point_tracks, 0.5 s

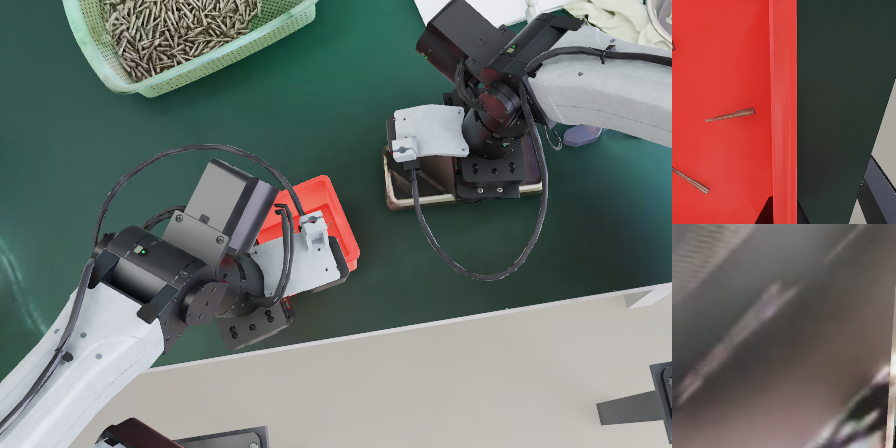R 144 -65 856, -11 30 95, -8 -95 29, 74. L -65 69 790, 29 13 95, 37 90 -24, 3. Camera 839, -13 -27 -95
0: (498.9, 120.0, 0.742)
1: (470.7, 205.6, 0.842)
2: (459.9, 127.6, 0.870)
10: (222.2, 284.8, 0.677)
11: (276.7, 301.1, 0.788)
12: (269.0, 280.7, 0.793)

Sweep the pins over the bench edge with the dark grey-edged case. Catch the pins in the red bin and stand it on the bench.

0: (498.9, 120.0, 0.742)
1: (469.8, 199.2, 0.845)
2: (460.7, 133.7, 0.867)
10: (225.7, 289.4, 0.692)
11: (281.7, 304.5, 0.802)
12: (275.4, 286.8, 0.807)
